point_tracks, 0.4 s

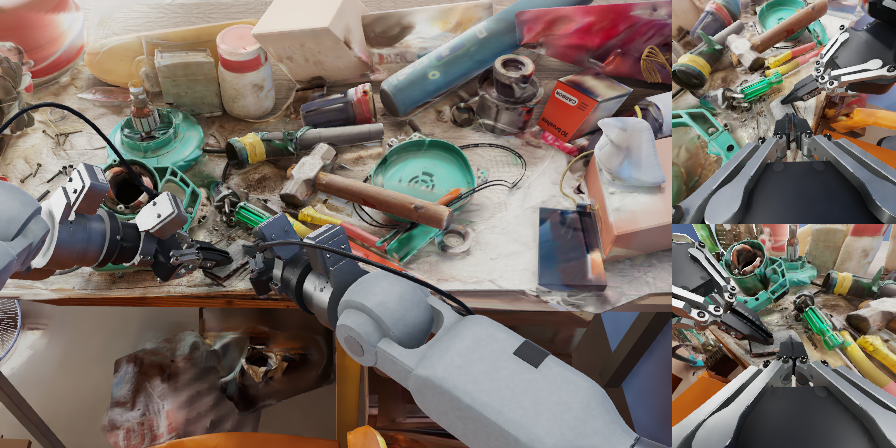R -124 35 886, -57 -19 80, 76 -49 42, 0. L -152 47 870, 66 17 73, 47 67 -57, 5. Camera 724, 0 -64 -77
0: (290.2, 271.1, 0.790)
1: (240.2, 253.3, 0.882)
2: (252.0, 246.0, 0.890)
10: (147.0, 246.1, 0.782)
11: (227.9, 265.1, 0.863)
12: (221.0, 252.0, 0.878)

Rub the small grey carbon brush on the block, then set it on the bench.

0: (290.6, 272.5, 0.791)
1: (240.9, 255.1, 0.883)
2: (252.8, 247.8, 0.892)
10: (144.1, 244.8, 0.785)
11: (223.7, 262.4, 0.868)
12: (218.2, 252.1, 0.880)
